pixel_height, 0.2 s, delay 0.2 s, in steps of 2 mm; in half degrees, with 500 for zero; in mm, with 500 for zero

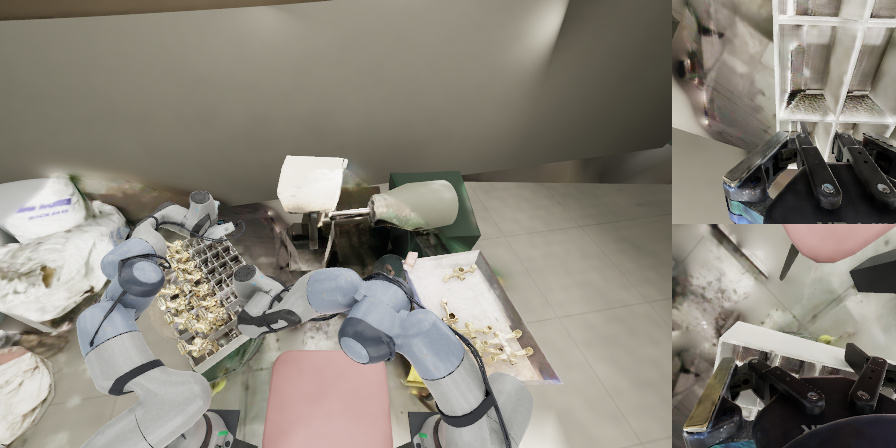R -277 1127 441, -3 100 -7, -54 -7 -84, 88. L -574 1131 864, -21 96 19, -74 -3 -67, 24. Camera 1672, 1 77 64, 100 -1 0

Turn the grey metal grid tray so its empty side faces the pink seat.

R253328280499504504500 L219233275506505497499
